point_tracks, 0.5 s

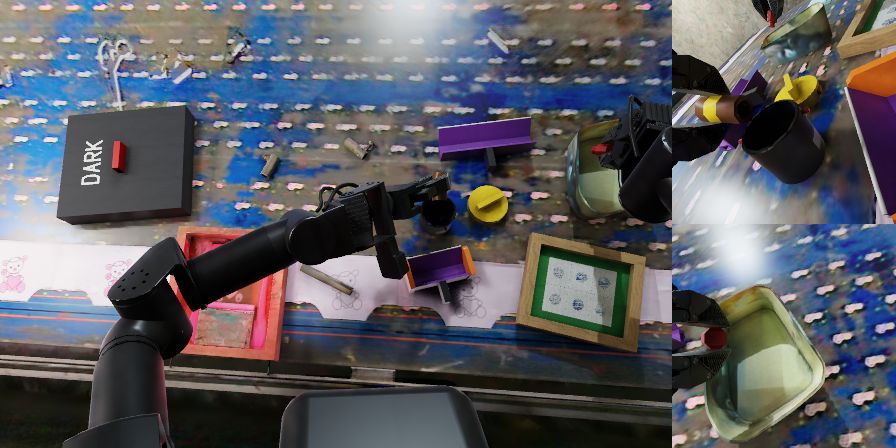R 528 -142 941, 17 -1 98, -26 96 6, 24. L 206 -85 972, 71 -33 62, -66 1 75, 28. Camera 1015, -8 -29 -95
0: (635.2, 140.9, 0.823)
1: (611.6, 139.7, 0.940)
2: (605.0, 161.5, 0.942)
10: (401.8, 199.6, 0.897)
11: (429.6, 182.3, 0.990)
12: (449.2, 180.6, 0.954)

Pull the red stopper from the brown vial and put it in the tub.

0: (635.3, 140.8, 0.823)
1: (609.8, 145.6, 0.941)
2: (606.8, 155.7, 0.942)
10: (401.4, 222.3, 0.909)
11: (435.8, 187.2, 0.970)
12: (444.0, 189.1, 0.955)
